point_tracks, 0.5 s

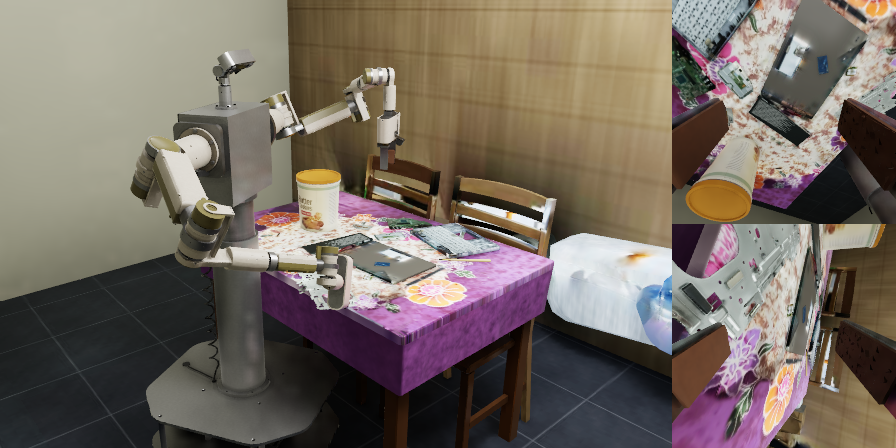R 41 176 1811, 22 10 97, 10 -99 8, 84. L 182 -215 2104, 1 94 34, -35 32 -88, 84. Camera 863, 0 -94 -34
0: (341.1, 282.0, 1.695)
1: (347.8, 299.2, 1.807)
2: (351.1, 265.0, 1.815)
10: (388.6, 128.7, 2.063)
11: (383.6, 166.2, 2.058)
12: (391.8, 159.3, 2.150)

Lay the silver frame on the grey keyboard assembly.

0: (315.7, 302.6, 1.637)
1: (324.2, 313.3, 1.757)
2: (326.7, 278.2, 1.752)
10: (388.6, 128.7, 2.063)
11: (383.6, 166.2, 2.058)
12: (391.7, 159.3, 2.149)
